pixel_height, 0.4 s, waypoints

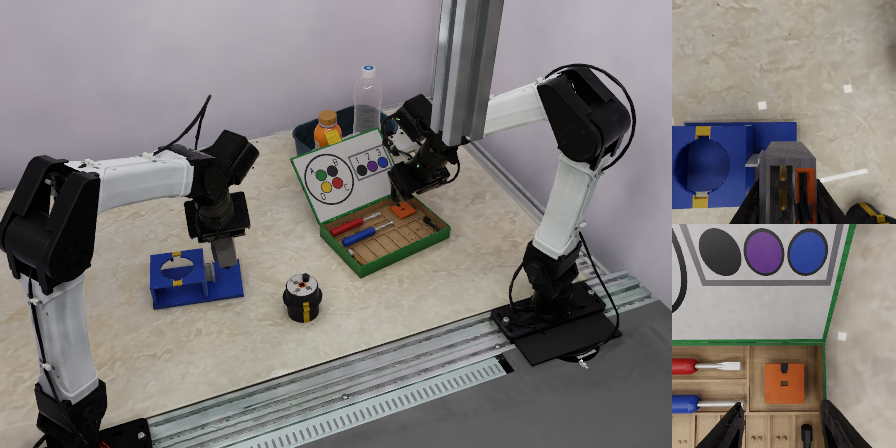R 136 838 1097, -26 88 40, 84 0 54, 55. L -206 788 918, -5 87 49, 98 -5 20, 32. Camera 909, 0 64 77, 100 1 0

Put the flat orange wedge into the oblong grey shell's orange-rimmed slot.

R407193070500500500499 L218236115500499506468
